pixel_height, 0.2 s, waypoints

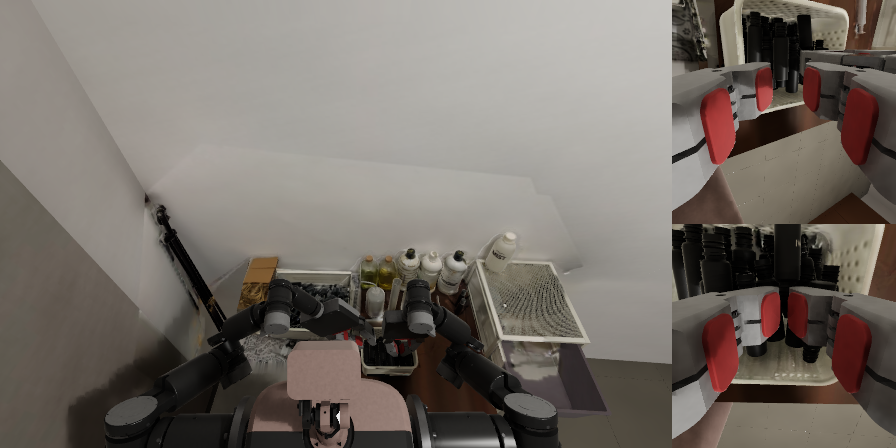R 197 1149 458, 0 100 0, 100 0 -1, 17. L 79 1051 452, 56 83 1, 83 -56 -2, 34. Camera 1223, -2 73 69, 100 2 0

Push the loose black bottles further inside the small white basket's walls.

R399353074499500500499 L367342172500500500506
